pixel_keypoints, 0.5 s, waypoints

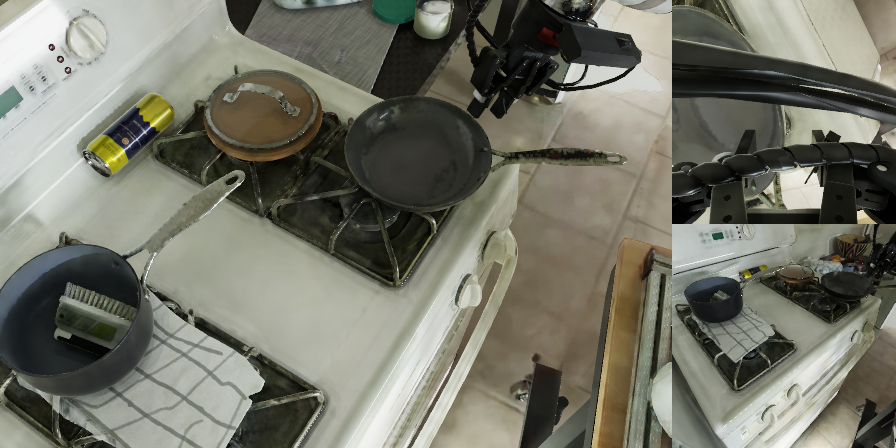R 215 -164 918, -39 67 63, 81 -8 58, 45. Camera 785, 0 -55 -84

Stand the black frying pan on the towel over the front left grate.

R686259528623360526650360523
